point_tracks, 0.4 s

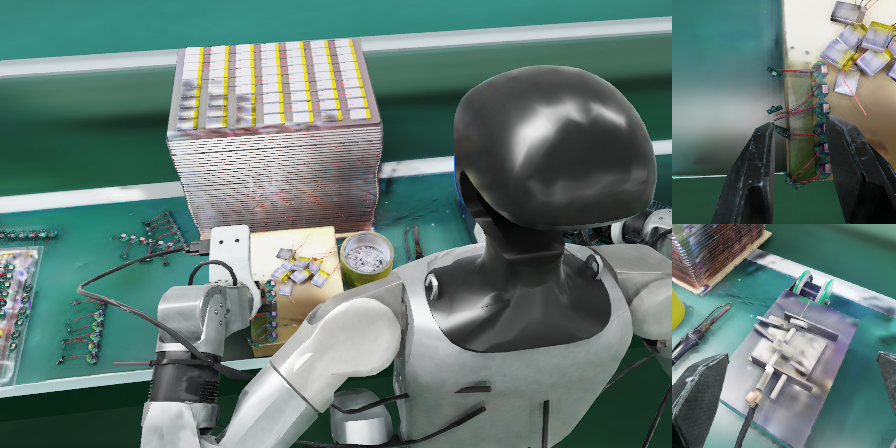R 329 -28 729, -50 -28 82, 81 -48 33, 82. L -126 98 698, -2 5 100, 100 -9 3, 25. Camera 723, 0 -62 -79
0: (643.5, 228.5, 0.630)
1: (537.3, 221.5, 0.712)
2: (583.8, 189.0, 0.746)
10: (229.7, 302.8, 0.578)
11: (262.2, 292.2, 0.699)
12: (229.8, 295.2, 0.698)

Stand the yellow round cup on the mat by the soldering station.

0: (521.0, 219.0, 0.661)
1: (439.6, 228.2, 0.750)
2: (476.9, 203.3, 0.783)
10: (203.8, 302.9, 0.557)
11: (240.3, 282.6, 0.677)
12: (206.8, 284.3, 0.676)
